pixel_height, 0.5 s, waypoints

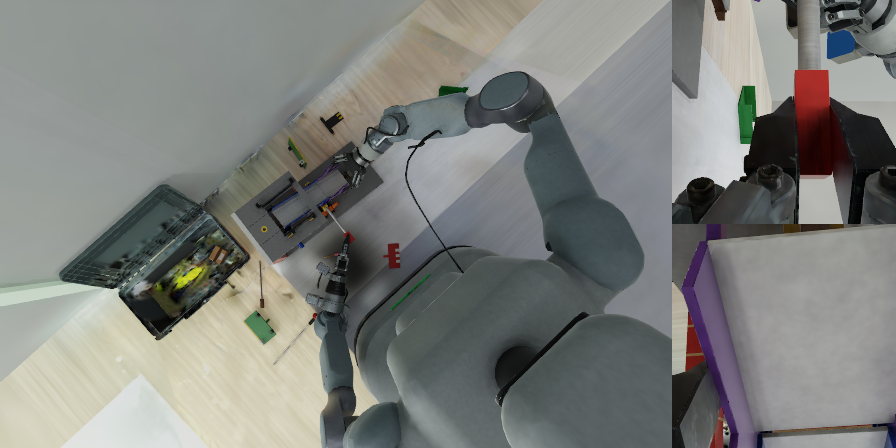R 0 1189 213, -59 66 -46, 61 1 -79, 80. L 41 1164 28, 22 0 98, 0 -100 0, 12. Camera 1283, 0 100 6, 100 0 0

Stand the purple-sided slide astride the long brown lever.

R336182094500500500460 L338224119500500500488
